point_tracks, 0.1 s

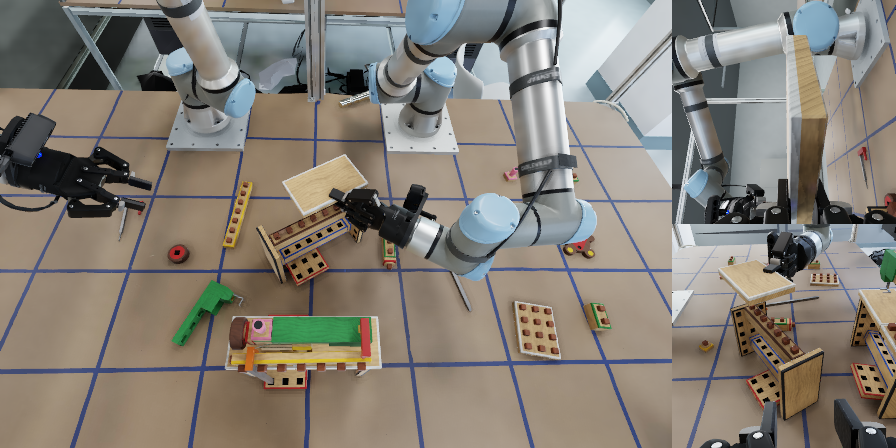R -361 -54 584, 84 25 47, 2 87 -50, 43. L -1 -56 664, -88 -42 19, -4 49 87, 17. Camera 809, 4 -50 -87
0: (60.5, 173.9, 0.527)
1: (146.5, 181.7, 0.600)
2: (136.8, 209.3, 0.569)
10: (387.6, 221.3, 0.641)
11: (335.2, 202.1, 0.680)
12: (335.9, 192.3, 0.648)

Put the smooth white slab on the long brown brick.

0: (60.7, 173.7, 0.527)
1: (146.7, 181.7, 0.600)
2: (136.9, 209.3, 0.569)
10: (391.2, 225.9, 0.661)
11: (340.3, 204.9, 0.693)
12: (340.9, 199.8, 0.676)
